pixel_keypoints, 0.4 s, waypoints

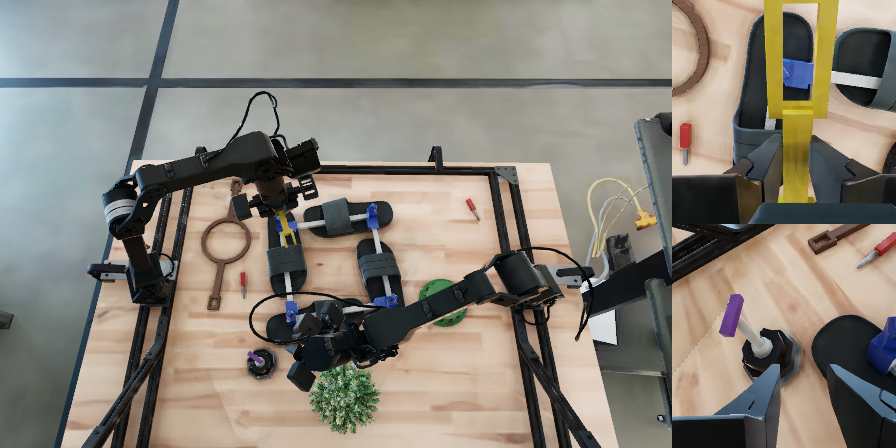R -90 254 908, -73 16 66, 40 -68 61, 24. L -126 -27 980, 4 39 92, 95 -30 9, 14. Camera 1054, 0 -43 -90

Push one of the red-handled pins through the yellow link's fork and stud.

R528626531482644530498630538 L426490468439523470430520475
